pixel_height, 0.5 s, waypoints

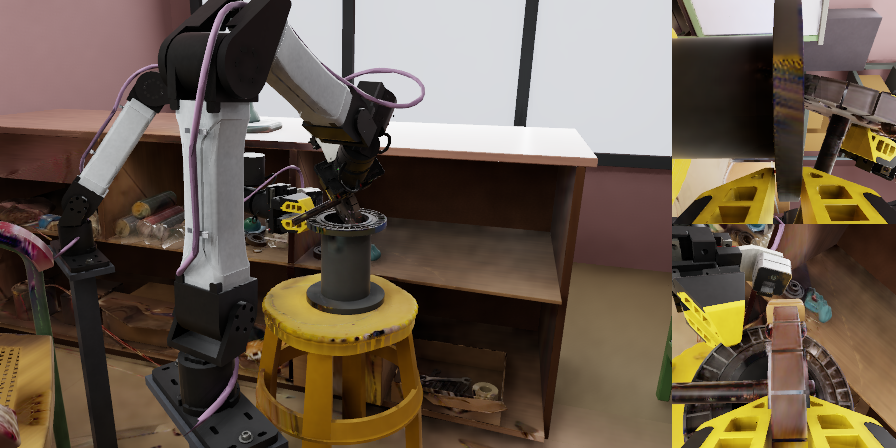R 11 225 957, -14 55 82, 86 -35 38, 12. L -50 296 1015, 78 2 -63, 2 -100 -1, 13. Camera 453, 0 29 96, 100 0 0

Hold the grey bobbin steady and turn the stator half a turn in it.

R333174255453523472488 L302219158501496501487
